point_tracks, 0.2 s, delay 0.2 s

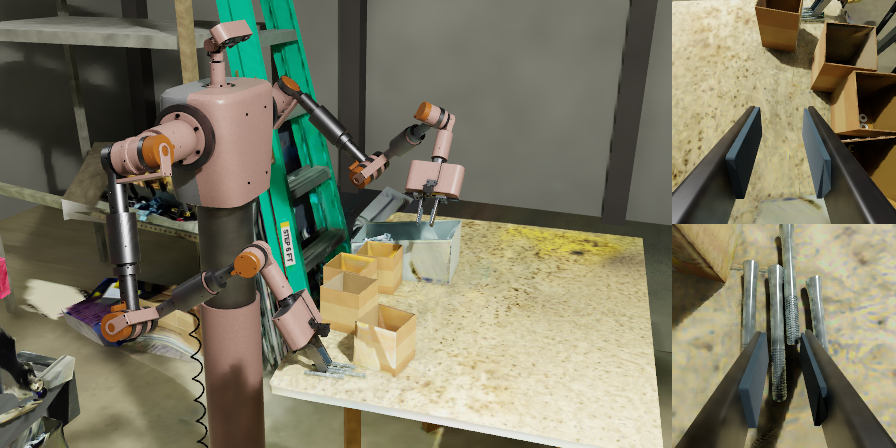R -27 312 1601, 48 86 15, -28 32 -91, 21. L 234 -10 1861, -25 92 -29, -93 -14 35, 27. Camera 862, 0 -94 -34
0: (297.6, 317.8, 1.583)
1: (326.5, 358.2, 1.620)
2: (321.1, 367.2, 1.582)
10: (434.8, 178.8, 1.896)
11: (416.6, 219.1, 1.869)
12: (434.2, 221.5, 1.853)

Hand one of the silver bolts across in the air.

0: (298.2, 316.9, 1.585)
1: (326.6, 357.5, 1.622)
2: (321.3, 366.3, 1.586)
10: (434.6, 178.4, 1.895)
11: (416.3, 218.6, 1.867)
12: (434.1, 221.0, 1.851)
